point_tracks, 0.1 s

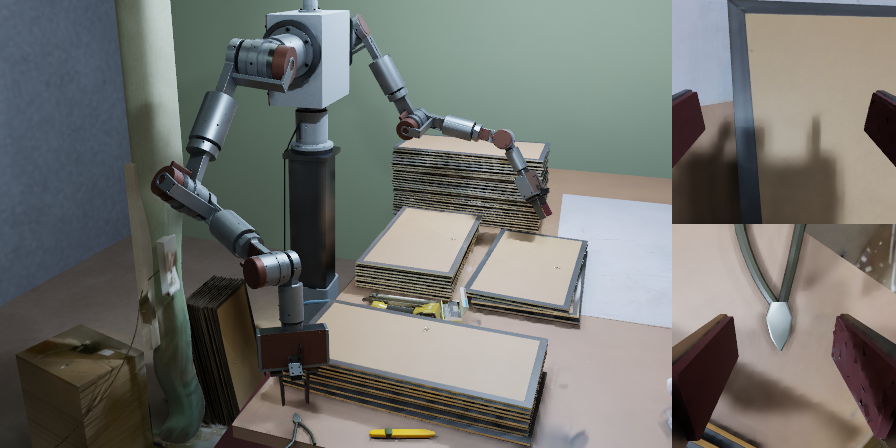R -89 379 1484, 3 98 18, -98 6 -17, 45. L 737 -36 2397, 44 89 -11, -51 14 -85, 83. Base. Camera 925, 0 -94 -34
0: (292.8, 345.2, 1.462)
1: (309.8, 395.9, 1.490)
2: (280.1, 399.0, 1.479)
10: (529.0, 183.7, 2.410)
11: (541.2, 215.8, 2.353)
12: (548.4, 212.0, 2.441)
base: (0.000, 0.000, 0.000)

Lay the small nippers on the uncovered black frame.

0: (293.4, 349.5, 1.464)
1: (310.1, 400.1, 1.491)
2: (281.0, 403.2, 1.480)
10: (528.9, 183.7, 2.410)
11: (541.1, 215.8, 2.353)
12: (548.4, 211.9, 2.441)
